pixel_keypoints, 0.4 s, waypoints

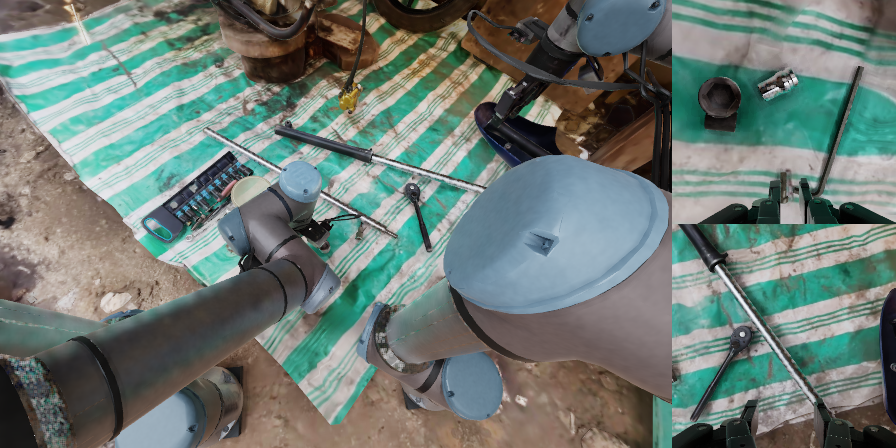R 389 -246 629, -7 42 91, 84 -47 28, 48. L -131 49 754, -23 41 88, -57 68 -46, 18. Camera 766, 7 -42 -91

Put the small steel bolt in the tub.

R707268500657350499679332501 L456509570449539563455527557
